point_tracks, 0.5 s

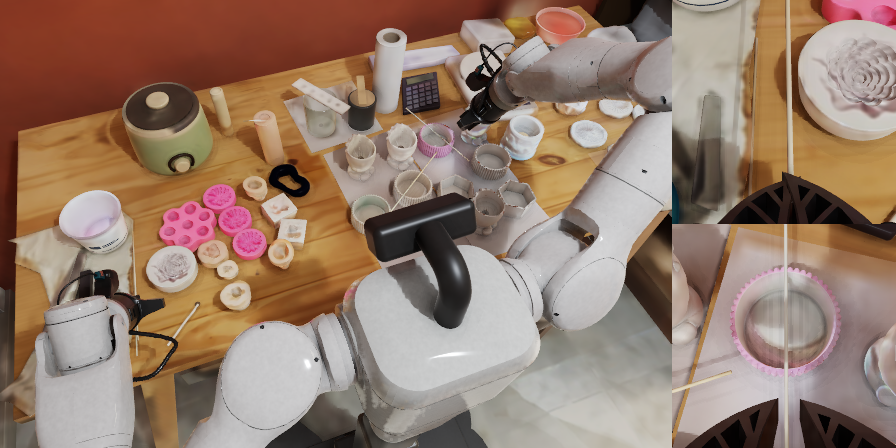R 307 -226 1117, -26 22 94, 80 -50 34, 11. L -383 153 903, -15 -1 99, 96 -22 14, 2. Camera 931, 0 -55 -83
0: (495.7, 104.9, 1.004)
1: (461.6, 130.8, 1.112)
2: (470.9, 125.1, 1.122)
10: (115.0, 317.0, 0.784)
11: (140.4, 303.0, 0.904)
12: (128.8, 305.8, 0.901)

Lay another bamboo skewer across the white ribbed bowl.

0: (483.9, 109.8, 0.983)
1: (447.4, 140.1, 1.083)
2: (456.7, 130.5, 1.100)
10: (141.9, 283.0, 0.800)
11: (170.2, 273.0, 0.921)
12: (159.8, 273.6, 0.920)
